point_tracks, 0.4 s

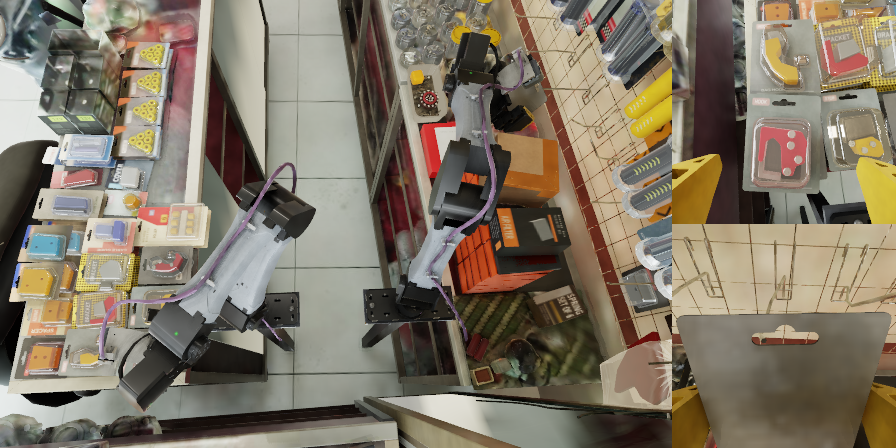R 410 -274 922, 91 3 41, 14 91 -38, 90. L -364 243 803, -66 22 72, 6 -94 34, 92. Camera 994, 3 -35 -94
0: (480.0, 91.1, 0.873)
1: (514.3, 80.5, 0.943)
2: (529.7, 120.4, 0.901)
10: (170.2, 350.4, 0.718)
11: (152.7, 320.8, 0.823)
12: (139.9, 381.7, 0.784)

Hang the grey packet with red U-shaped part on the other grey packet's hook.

0: (481.6, 92.8, 0.889)
1: (514.1, 83.1, 0.959)
2: (529.0, 118.4, 0.923)
10: (169.1, 350.6, 0.717)
11: (151.8, 320.5, 0.822)
12: (138.6, 381.6, 0.783)
